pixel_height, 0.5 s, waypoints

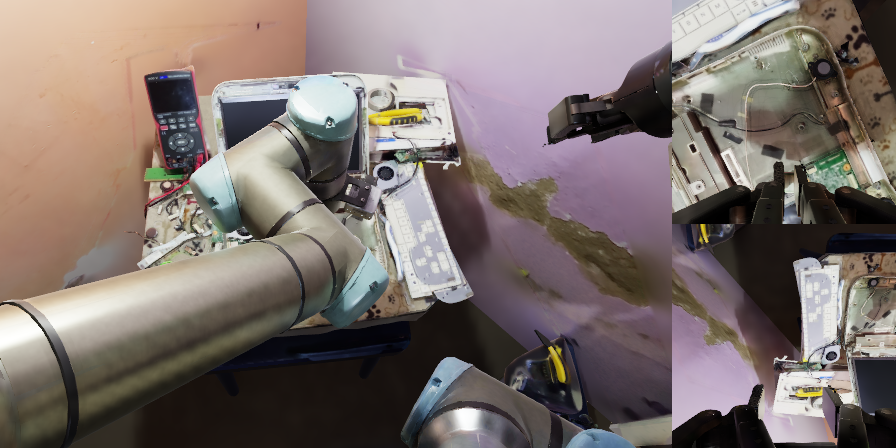R 303 407 332, -6 93 38, -99 0 -14, 50. L 16 700 338, 0 100 0, -31 0 -95, 10. Camera 767, 7 89 45, 100 -8 0

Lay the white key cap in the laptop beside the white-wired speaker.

R577132361500500500499 L350239055500496500490
